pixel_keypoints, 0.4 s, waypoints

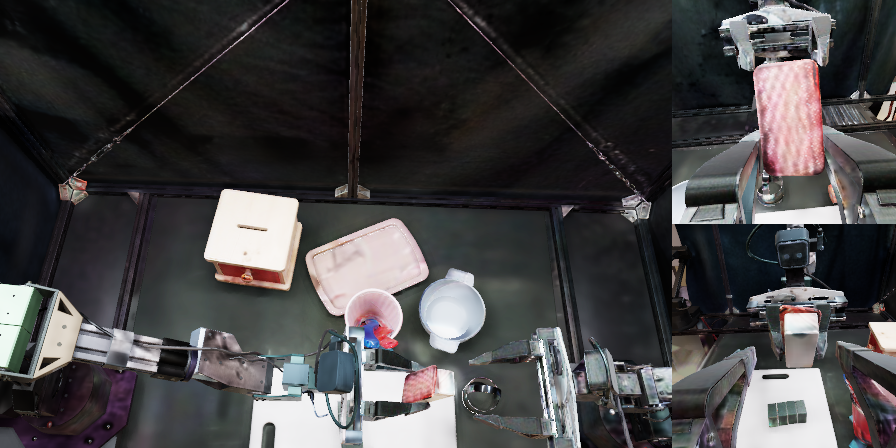R 184 212 722, -100 0 1, 0 -90 44, 61. L 115 222 763, 100 5 -1, -5 90 -43, 35. Camera 1050, 0 -45 -90

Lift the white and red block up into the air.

L496741492585761499584738480
